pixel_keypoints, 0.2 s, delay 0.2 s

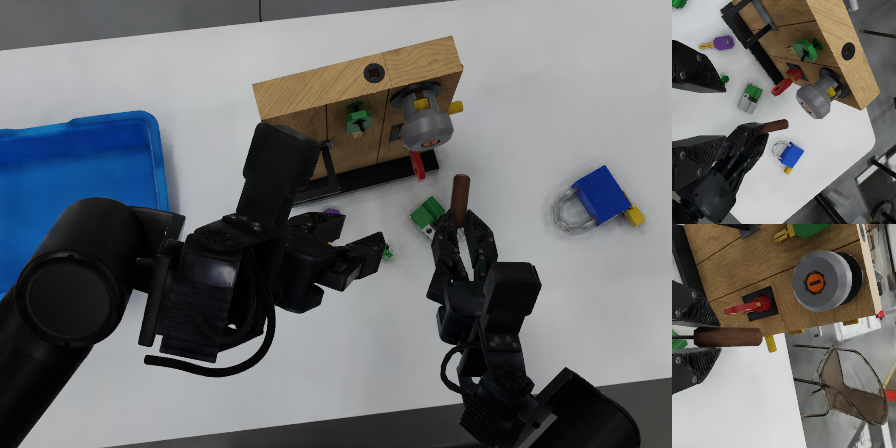R 149 0 1013, -5 -72 69, 99 4 12, 19. L 19 13 849, 48 -16 86, 83 39 -40, 40. Camera 1178, 0 -22 -98

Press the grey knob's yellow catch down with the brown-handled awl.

R610656476585520465601520464 L456553500541536501496503499
